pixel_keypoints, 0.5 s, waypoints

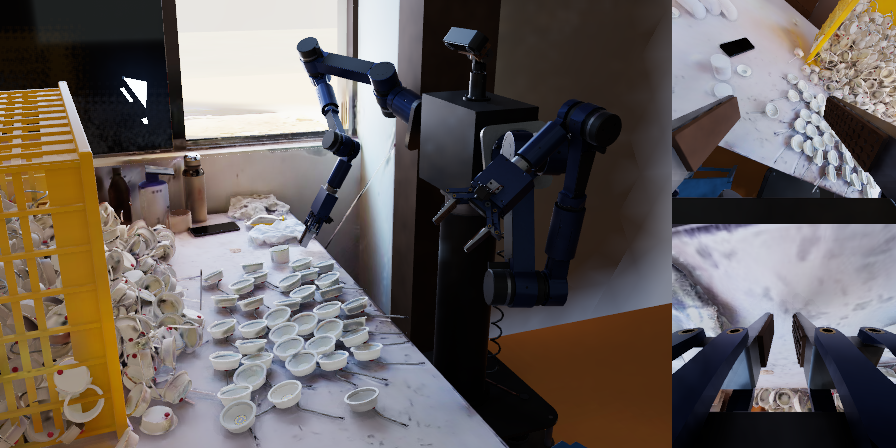R -101 55 2225, -46 87 19, 23 33 -92, 18. L 215 24 1325, -72 70 -2, -61 -61 50, 75. Camera 845, 0 -94 -34

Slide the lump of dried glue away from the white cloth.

R423476481408521489407525492
